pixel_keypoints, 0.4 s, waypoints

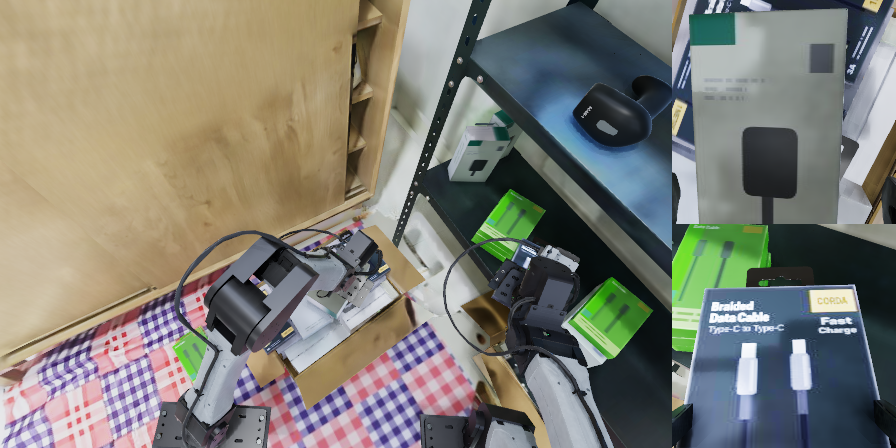R 383 107 757, 44 -27 86, 83 49 -27, 83. L 15 139 959, 6 19 98, 83 54 -15, 98. Camera 1226, 2 -49 -87

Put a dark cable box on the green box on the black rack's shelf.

R719625496702572493741611494 L504575510528601507487560509
